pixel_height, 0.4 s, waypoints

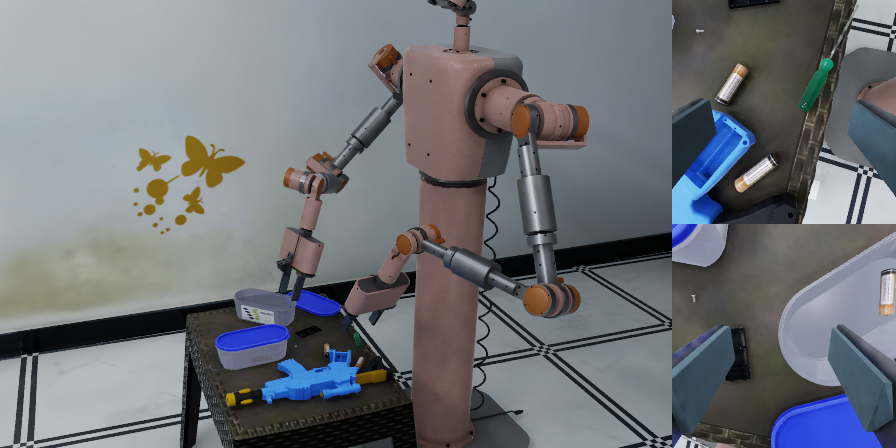R -123 840 1778, -26 95 -17, -56 0 83, 54. L 57 854 1632, -34 86 37, 82 7 57, 78. Camera 941, 0 34 94, 100 0 0

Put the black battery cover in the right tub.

R308303082503500495499 L359323086500500500500
